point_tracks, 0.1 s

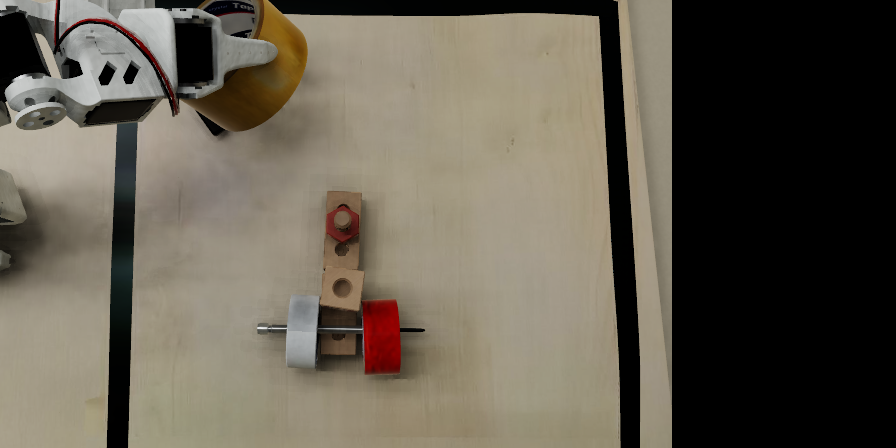R -47 -111 450, 68 -19 70, -73 -21 65, 10. Camera 549, -1 -14 -99
0: (88.7, 54.9, 0.366)
1: (278.9, 53.0, 0.441)
2: (248.0, 50.7, 0.460)

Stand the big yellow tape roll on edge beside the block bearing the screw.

0: (88.3, 58.8, 0.368)
1: (271.8, 51.0, 0.446)
2: (252.7, 60.4, 0.460)
